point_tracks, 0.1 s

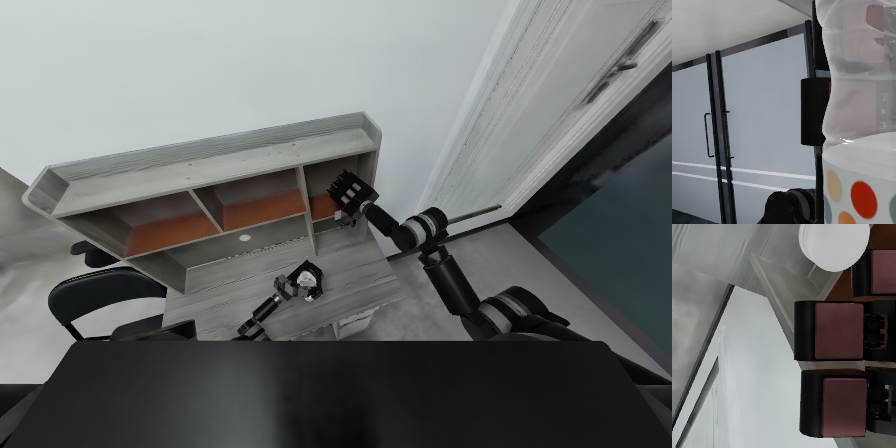R 59 -50 805, -57 36 73, 27 -76 59, 11, tips -23 93 158, -24 130 158, -39 117 105, -36 136 80. L -53 244 793, 58 -52 -63, -76 -7 -64, 0, tips -19 -101 153, -24 -94 117, -32 -109 91, -30 -130 68. Base. Camera 1265, -1 -61 -79
0: (373.8, 196.4, 0.717)
1: (350.6, 213.9, 0.796)
2: (352.5, 207.9, 0.814)
3: (-0.023, 0.093, 0.158)
4: (-0.024, 0.130, 0.158)
5: (-0.039, 0.117, 0.105)
6: (-0.036, 0.136, 0.080)
10: (306.2, 298.8, 0.868)
11: (319.8, 289.5, 0.787)
12: (324.1, 288.8, 0.799)
13: (-0.019, -0.101, 0.153)
14: (-0.024, -0.094, 0.117)
15: (-0.032, -0.109, 0.091)
16: (-0.030, -0.130, 0.068)
base: (0.000, 0.000, 0.000)

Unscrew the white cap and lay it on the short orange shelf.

0: (372.2, 195.2, 0.724)
1: (349.5, 212.3, 0.804)
2: (351.4, 206.7, 0.822)
4: (-0.023, 0.131, 0.158)
5: (-0.038, 0.116, 0.104)
6: (-0.036, 0.135, 0.080)
10: (306.2, 298.8, 0.868)
11: (319.7, 289.5, 0.787)
12: (324.0, 288.8, 0.800)
13: (-0.019, -0.100, 0.153)
14: (-0.025, -0.094, 0.117)
15: (-0.032, -0.110, 0.091)
